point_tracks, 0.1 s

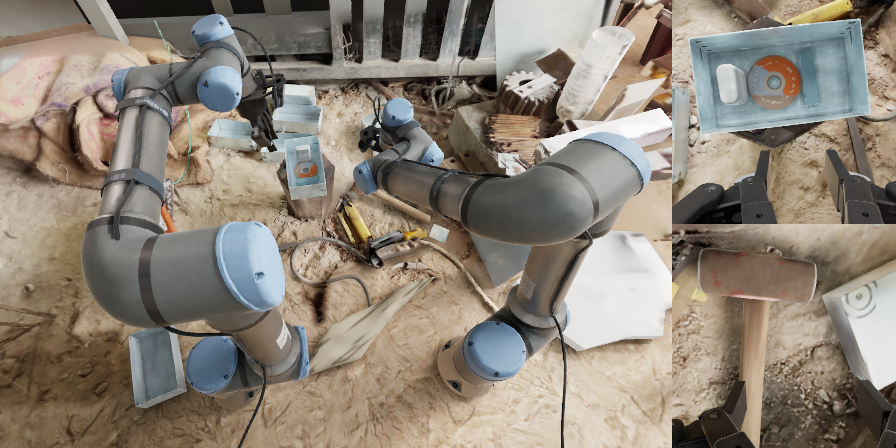R 168 -167 1144, 5 36 93, 45 -84 30, 76. L -169 -218 926, 24 50 83, 4 85 -53, 39. Camera 1004, -3 -52 -85
0: (390.9, 153.2, 1.032)
1: (381.3, 185.0, 1.130)
2: (393.2, 161.6, 1.158)
10: (252.6, 106.7, 0.827)
11: (271.9, 150.3, 0.911)
12: (273.1, 134.2, 0.942)

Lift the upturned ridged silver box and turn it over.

0: (390.9, 153.2, 1.032)
1: (381.4, 185.0, 1.130)
2: (393.2, 161.7, 1.158)
10: (223.0, 91.6, 0.805)
11: (250.3, 136.4, 0.886)
12: (253.5, 120.2, 0.916)
